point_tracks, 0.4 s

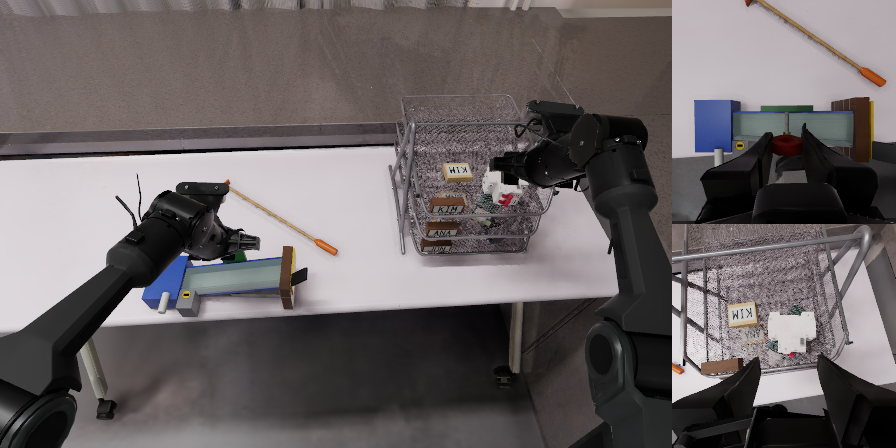R 330 -85 690, 3 6 100, 100 7 -4, 59. L -208 47 713, -4 26 96, 100 4 3, 30. Camera 773, 1 -58 -82
0: (560.5, 160.6, 0.570)
1: (500.9, 174.1, 0.691)
2: (546.5, 177.3, 0.689)
10: (202.4, 234.4, 0.598)
11: (235.0, 250.6, 0.714)
12: (207.6, 249.6, 0.712)

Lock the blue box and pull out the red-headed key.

0: (560.4, 160.6, 0.571)
1: (500.6, 174.1, 0.692)
2: (546.7, 177.2, 0.689)
10: (206.3, 235.8, 0.605)
11: (227.9, 253.2, 0.720)
12: (216.8, 252.7, 0.719)
